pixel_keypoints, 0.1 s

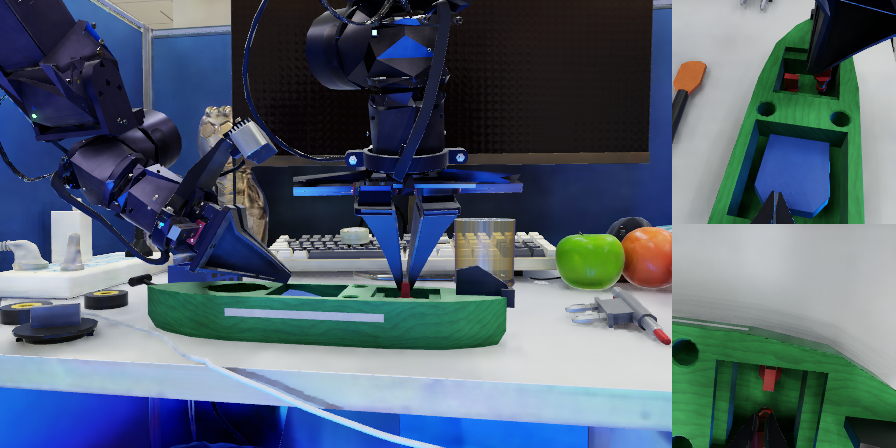R 55 41 409, 3 96 29, 100 -1 -6, 5. L -51 40 442, 87 49 1, 0 2 -100, 0. Camera 111, 0 -100 -4

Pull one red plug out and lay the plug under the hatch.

R569335515552556528576556528 L321467503440573505443569505
